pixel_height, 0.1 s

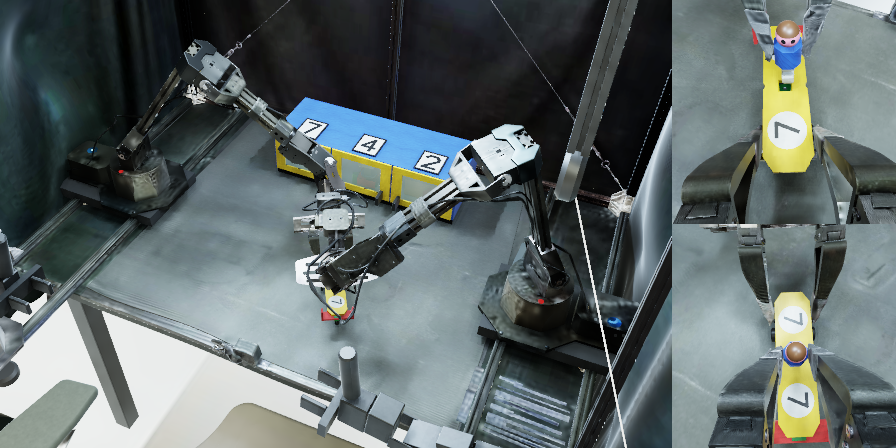R -2 984 923, -6 71 70, 100 1 7, 18. L -4 1033 978, 7 57 -82, -100 0 -8, 40. Camera 1076, 0 68 73, 100 0 0

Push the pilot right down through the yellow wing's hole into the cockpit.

R335272092500500499483 L333269043500500500461
